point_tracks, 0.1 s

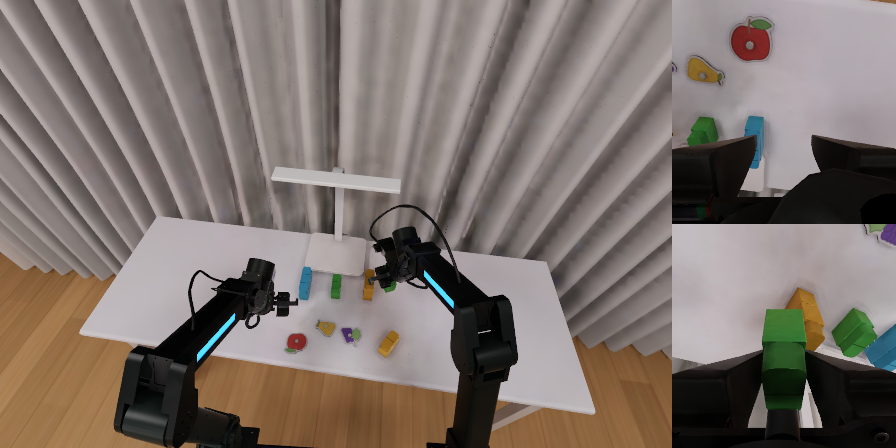R 153 163 966, -19 36 91, -94 22 -28, 29. L -175 227 892, 7 33 94, -100 1 7, 48. Camera 983, 1 -65 -76
0: (403.1, 269.5, 0.857)
1: (395.2, 276.9, 0.973)
2: (380.4, 281.2, 0.959)
10: (258.8, 302.4, 0.779)
11: (259.5, 307.1, 0.894)
12: (283.9, 307.2, 0.889)

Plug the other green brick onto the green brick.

0: (375.2, 263.6, 0.861)
1: (369.5, 274.1, 0.973)
2: (362.9, 274.2, 0.970)
10: (258.8, 302.3, 0.779)
11: (259.3, 307.1, 0.894)
12: (284.0, 307.2, 0.889)
